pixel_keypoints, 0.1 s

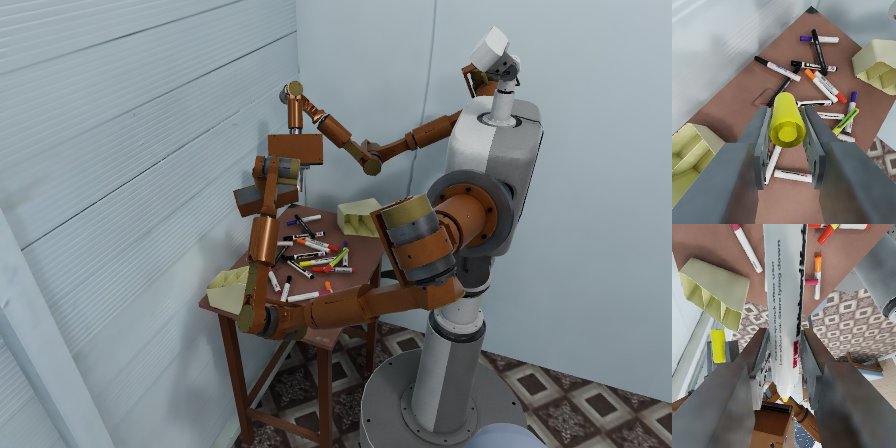R -113 -105 1344, 2 100 2, 100 -2 2, 15. L -182 -35 1300, -5 33 94, 95 -28 15, 15. Camera 971, 0 -83 -56

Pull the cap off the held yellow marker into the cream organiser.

R460384502458446503464445502 L414470523421503514415507513
